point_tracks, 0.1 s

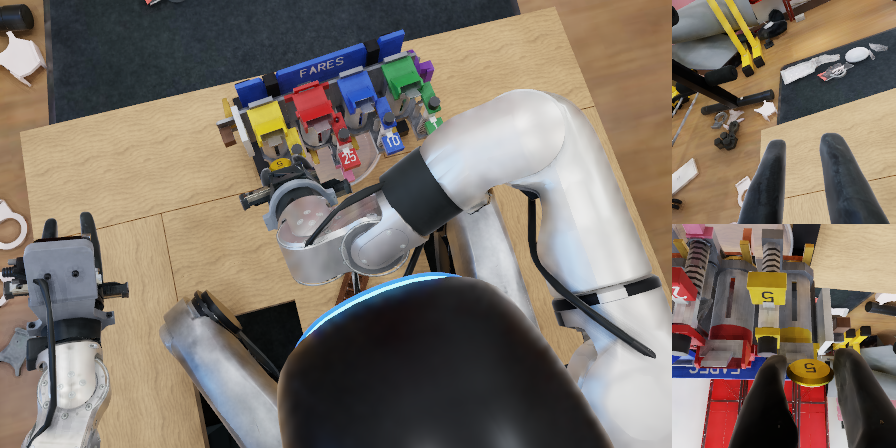R -62 -63 579, -27 -47 84, -92 37 -9, 25. L -276 5 529, -28 -84 46, 90 -7 42, 20. Camera 942, 0 -22 -97
0: (304.5, 216.6, 0.478)
1: (300.0, 160.5, 0.581)
2: (262.6, 175.1, 0.577)
10: (73.2, 338.6, 0.474)
11: (90.0, 227.1, 0.538)
12: (45.8, 229.9, 0.521)

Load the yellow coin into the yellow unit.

0: (301.5, 209.0, 0.478)
1: (286.1, 152.7, 0.576)
2: (269.3, 158.8, 0.574)
10: (73.0, 338.7, 0.474)
11: (90.3, 227.1, 0.538)
12: (45.5, 229.9, 0.521)
